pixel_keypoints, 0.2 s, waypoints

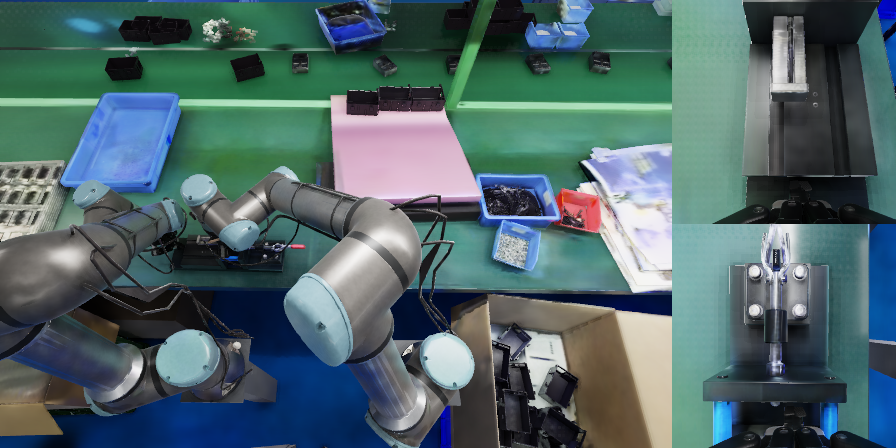R -304 72 1053, 0 49 87, -1 87 -49, 0. L -487 69 1104, 34 46 82, -3 88 -48, 0. Camera 1039, 0 -49 -87

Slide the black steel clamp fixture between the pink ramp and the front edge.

R391508500403532500402541500 L317508501346541498348528503
